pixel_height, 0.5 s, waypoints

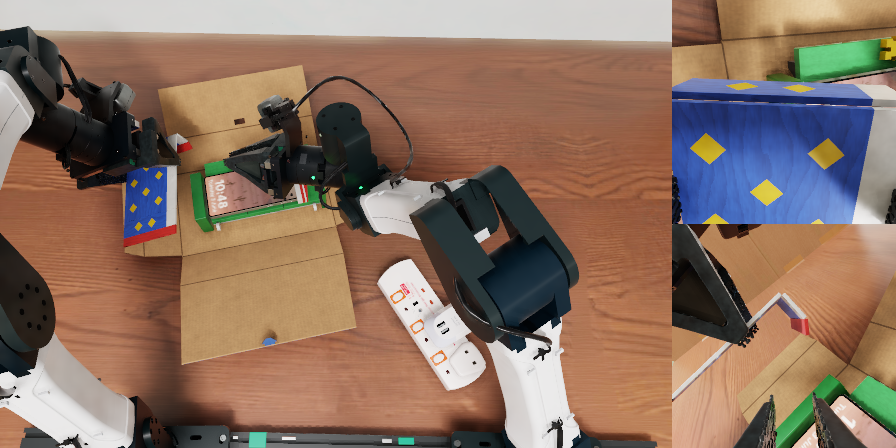R -150 607 360, -97 15 18, 24 49 84, 21. L -280 601 346, 38 91 18, 92 -39 8, 91. Camera 750, -1 92 39, 100 1 0

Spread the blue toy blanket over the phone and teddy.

R240163142501498500499 L161174160502506492485
